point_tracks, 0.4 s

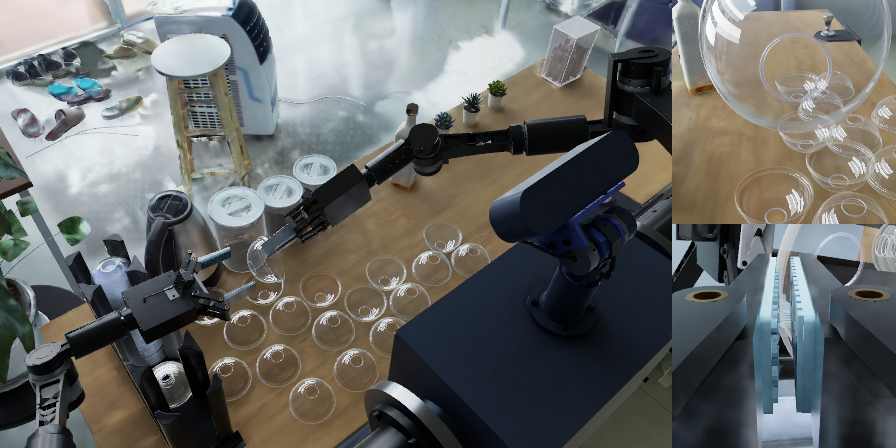R -116 41 1050, -81 58 -8, 18 38 91, 4. L -172 82 1061, 81 -37 46, 58 64 -51, 83. Camera 1114, 0 -67 -74
0: (325.5, 208.4, 1.060)
1: (270.0, 244.4, 1.040)
2: (273.7, 248.8, 1.061)
10: (180.9, 296.7, 1.006)
11: (256.1, 288.4, 1.034)
12: (228.5, 250.4, 1.087)

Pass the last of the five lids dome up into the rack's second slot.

0: (323.9, 208.7, 1.057)
1: (268.3, 244.9, 1.036)
2: (271.7, 249.0, 1.056)
10: (182.9, 297.6, 1.009)
11: (258.0, 288.5, 1.034)
12: (230.0, 250.8, 1.090)
